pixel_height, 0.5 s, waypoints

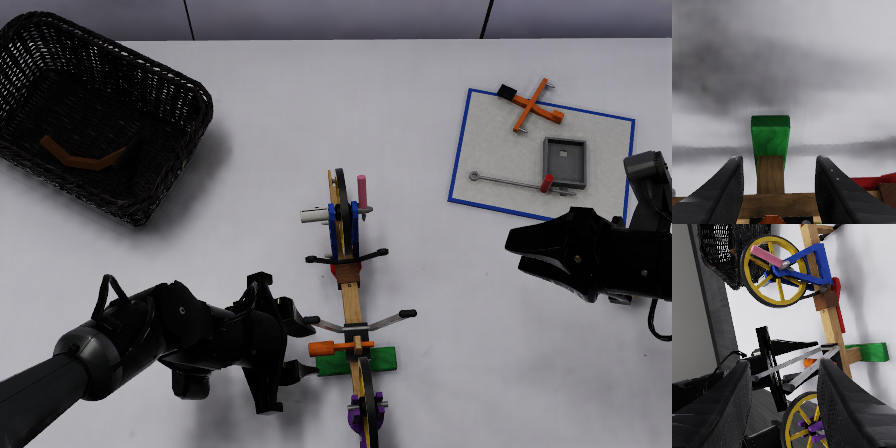R 177 706 284, -79 53 31, 50 85 -17, 34. L -36 877 234, 54 84 8, -11 -3 99, 38. Camera 931, 0 92 40, 100 0 0

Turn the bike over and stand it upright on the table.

R528250226500500500501 L303357053497500499501
